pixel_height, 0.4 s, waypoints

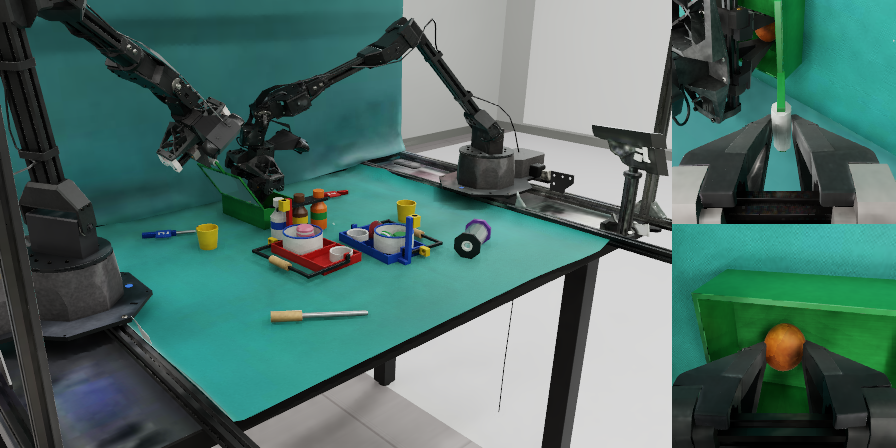R -185 440 1316, -14 98 14, 69 20 -70, 20. L -248 312 1208, 18 78 60, -58 57 -58, 11. Camera 463, 0 35 94, 100 0 0

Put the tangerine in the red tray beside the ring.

R250184068499501503494 L209159150500500500493
